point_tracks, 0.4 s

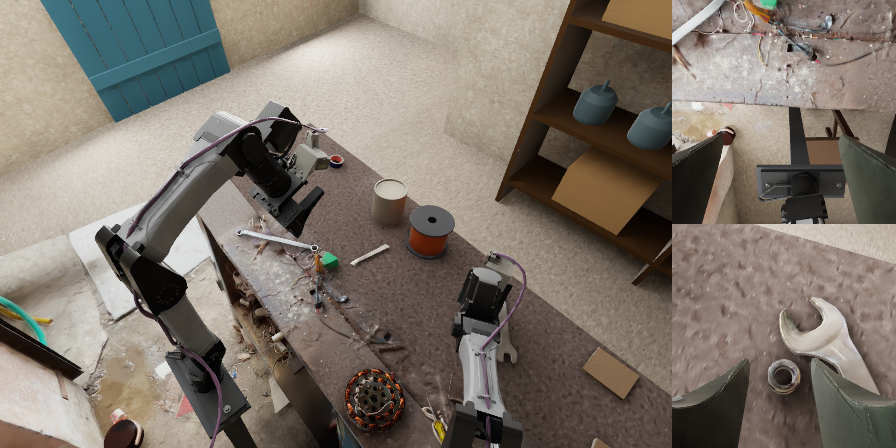R 375 180 969, 50 -27 82, 84 39 -38, 46. L -104 -11 788, 34 41 84, 64 55 -53, 87. Camera 845, 0 -70 -72
0: (472.9, 315.9, 0.870)
1: (469.7, 288.1, 0.981)
2: (495.0, 300.0, 0.956)
10: (256.5, 190.5, 0.687)
11: (301.6, 233.1, 0.759)
12: (272.2, 205.3, 0.816)

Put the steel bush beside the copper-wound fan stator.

0: (472.8, 318.4, 0.878)
1: (469.5, 290.7, 0.990)
2: (494.8, 302.7, 0.965)
10: (256.5, 190.5, 0.687)
11: (301.7, 233.0, 0.759)
12: (272.2, 205.2, 0.816)
